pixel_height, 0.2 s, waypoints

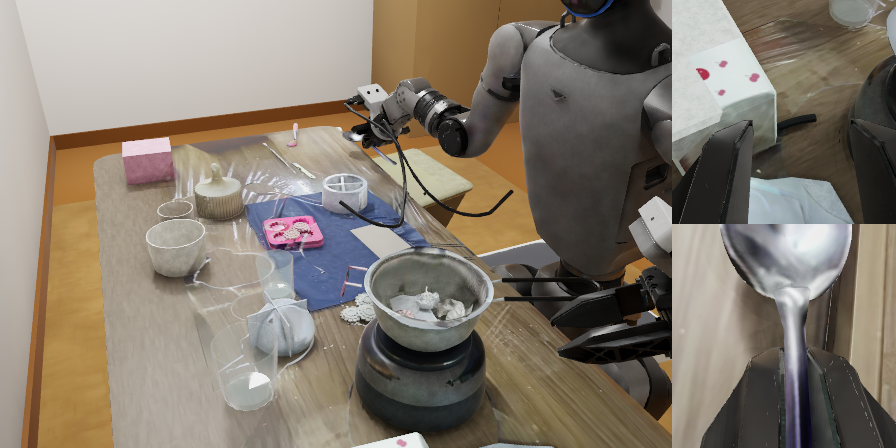R 64 468 1156, -33 68 66, 87 -4 48, 7. L 181 304 359, -90 42 15, 16 -2 99, 31. Camera 505, 0 50 87, 100 0 0

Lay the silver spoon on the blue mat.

R368138057500486500493 L572337201500500499501
